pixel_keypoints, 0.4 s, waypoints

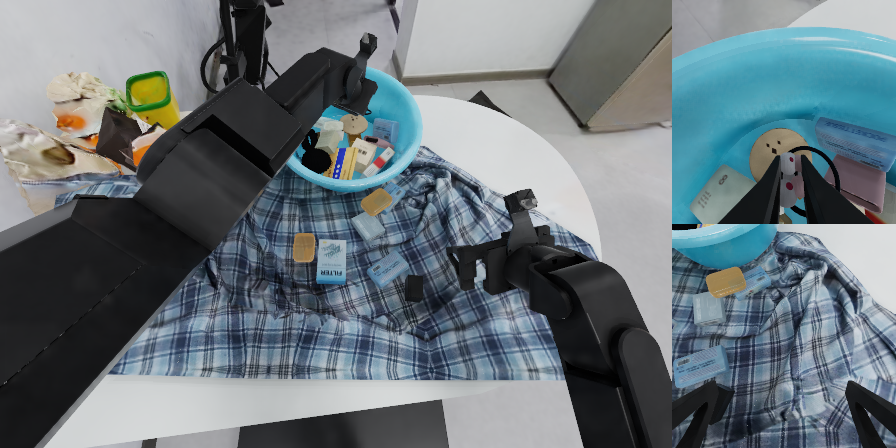R 236 35 491, -19 -24 95, 96 -23 13, 99. L 51 -267 672, 32 -3 95, 84 47 -26, 15. Base. Camera 569, 0 -50 -87

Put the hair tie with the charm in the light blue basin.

R703574500609545499674519501 L507302536527337532517330529 B500500500
